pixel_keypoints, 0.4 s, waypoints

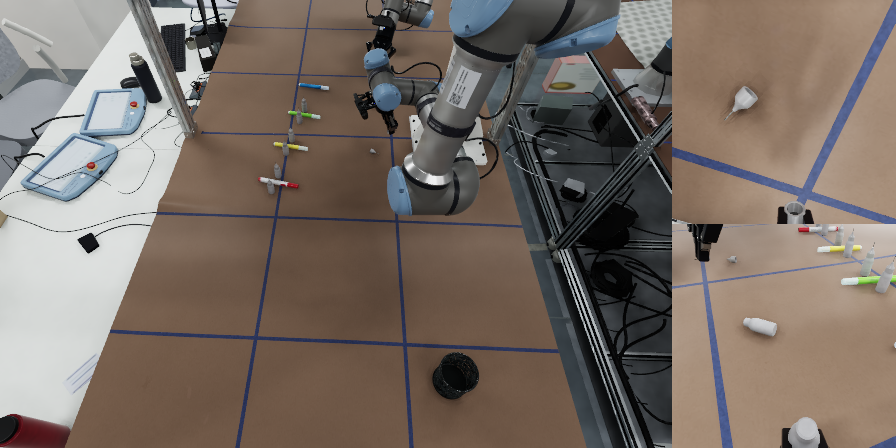R 172 -683 1633, -27 94 20, -92 -31 22, 20. L 205 -351 1407, 27 49 83, -28 -79 55, 15. Camera 1006, 0 -57 -82

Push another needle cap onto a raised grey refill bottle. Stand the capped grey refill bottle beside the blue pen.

R548221500542265501537263499 L540300523539320529542326539
